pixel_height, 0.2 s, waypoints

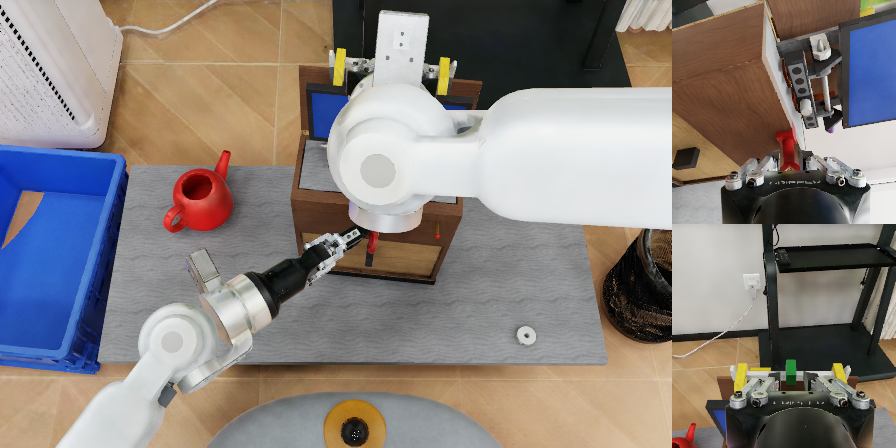R 68 561 473, 10 61 79, 99 -1 -12, 27. L 43 778 361, 78 17 61, 26 -96 -5, 23. Camera 1233, 0 90 43, 100 0 0

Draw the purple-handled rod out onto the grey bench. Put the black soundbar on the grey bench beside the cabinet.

R395070695501499500502 L355234461500500508501
